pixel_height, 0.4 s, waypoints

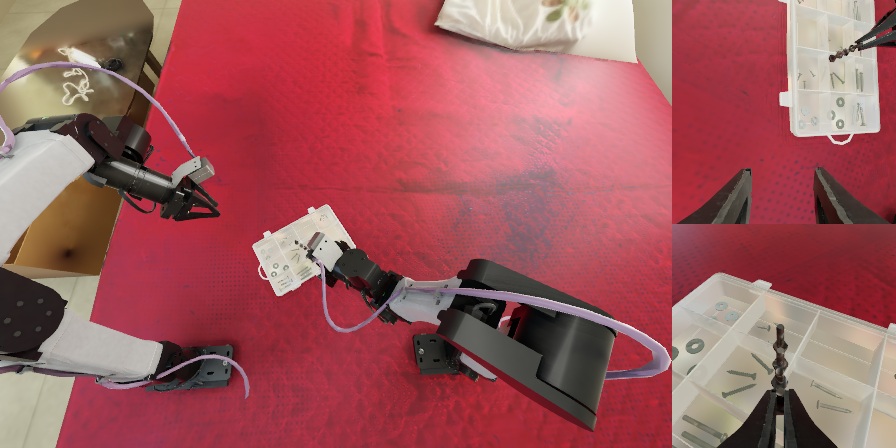R -60 582 132, -75 44 48, 54 0 84, 4. L -280 480 209, 61 79 -7, 46 -42 -78, 33. Camera 633, 0 94 34, 100 0 0

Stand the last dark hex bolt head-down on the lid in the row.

R313252048500500500516 L212208153500500499499
